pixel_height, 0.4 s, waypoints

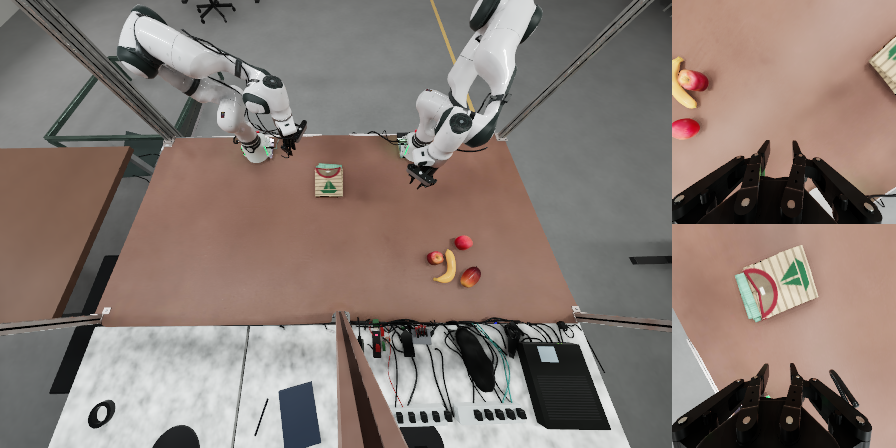R -237 817 727, -1 100 -2, -31 -2 -95, 38. L 393 797 506, 0 100 0, -72 0 69, 39. Camera 1040, 0 94 35, 100 0 0

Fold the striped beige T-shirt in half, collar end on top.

R290150222502500500499 L416184243500499500499
